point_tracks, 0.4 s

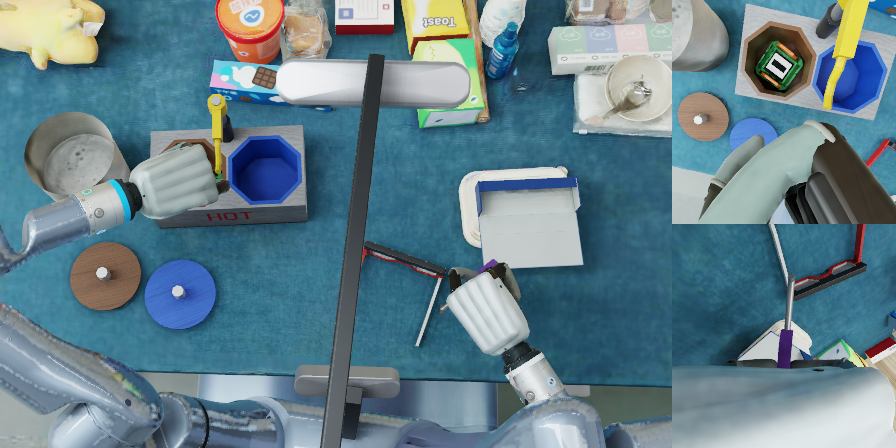R 213 82 1216, 8 -27 96, -77 -63 -11, 11, tips -12 105 109, -27 119 132, -31 81 85, -49 78 81, -63 79 64. L -210 -51 1196, -2 20 98, 97 -23 6, 36, tips 17 96 121, 36 128 136, 29 80 71, 47 78 67, 63 84 55. Camera 1356, 0 -30 -95
0: (490.4, 311.4, 1.101)
1: (490.6, 287.1, 1.218)
2: (474.7, 274.0, 1.214)
3: (-0.012, 0.105, 0.109)
4: (-0.027, 0.119, 0.132)
5: (-0.031, 0.081, 0.085)
6: (-0.049, 0.078, 0.081)
7: (-0.063, 0.079, 0.064)
10: (174.8, 166.4, 1.079)
11: (208.4, 184.1, 1.198)
12: (170.1, 192.9, 1.195)
13: (0.017, 0.096, 0.121)
14: (0.036, 0.128, 0.136)
15: (0.029, 0.080, 0.071)
16: (0.047, 0.078, 0.067)
17: (0.063, 0.084, 0.055)

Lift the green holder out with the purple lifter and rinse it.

0: (490.5, 311.4, 1.101)
1: (487.8, 284.8, 1.217)
2: (477.5, 276.3, 1.215)
10: (203.3, 89.3, 1.102)
11: (237.2, 124.1, 1.218)
12: (194.8, 130.2, 1.215)
14: (0.036, 0.128, 0.135)
